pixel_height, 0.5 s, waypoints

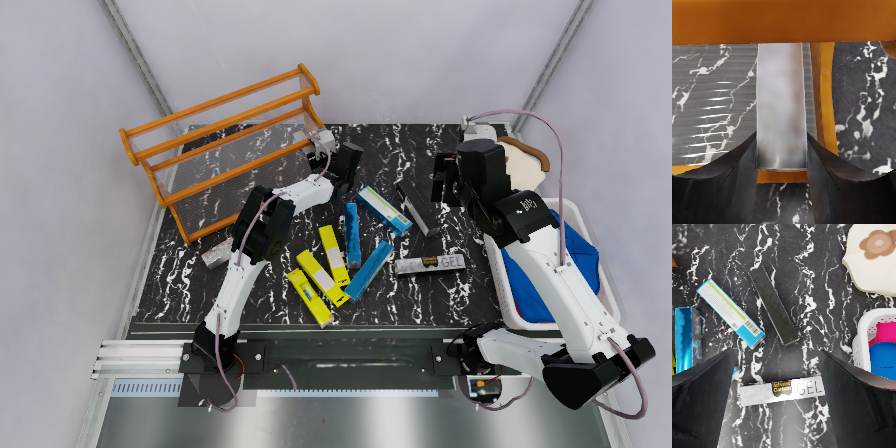R 234 638 469, 1 54 84, 100 1 -2, 68. L -71 886 724, -44 37 82, 88 -1 47, 35. Camera 941, -2 86 51, 100 2 0

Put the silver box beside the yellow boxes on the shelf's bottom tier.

R451184304500500500499 L320169046498502500489
